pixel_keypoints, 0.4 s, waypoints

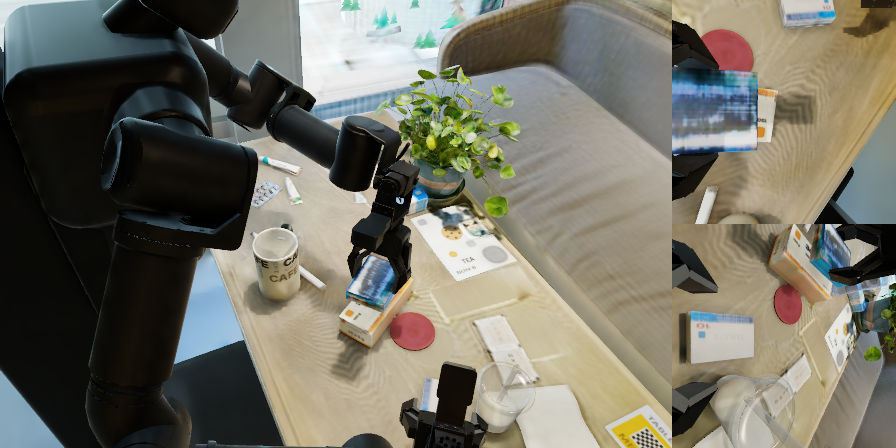R 171 301 864, 20 -5 98, 96 18 -19, 86. L 76 111 1033, -14 89 44, -89 -31 33, 77. Camera 899, 0 -72 -70

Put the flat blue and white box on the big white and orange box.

R606831500576769500639792500 L552509504527583498553598512
